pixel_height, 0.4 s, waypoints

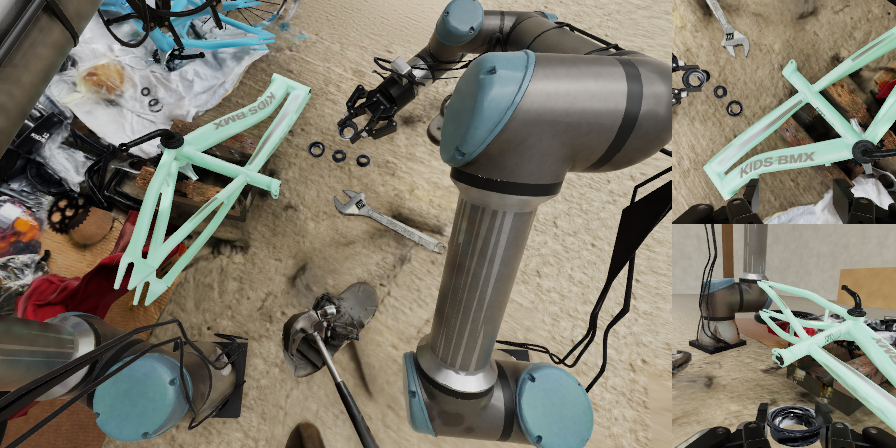R 19 638 452, -78 24 -57, -59 -3 80, 43. L -225 381 461, 0 100 0, -85 0 -52, 64. Camera 762, -1 94 33, 100 1 0

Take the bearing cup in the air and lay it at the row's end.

R387157046509500481460
